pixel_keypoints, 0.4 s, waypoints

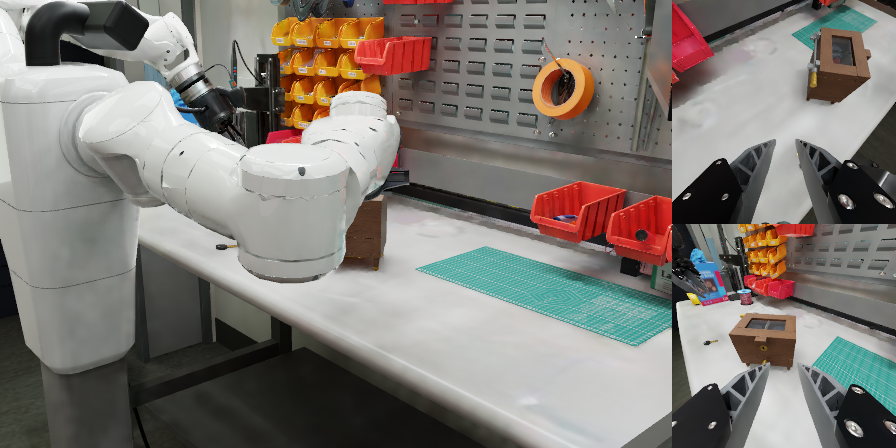R 50 -48 1234, 8 21 97, 100 1 -8, 33. L -197 -132 1519, 54 82 18, -3 24 -97, 24. Camera 471, 0 -96 -28

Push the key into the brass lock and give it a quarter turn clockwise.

R599360441569432430604431437 L376389475396472490392466485
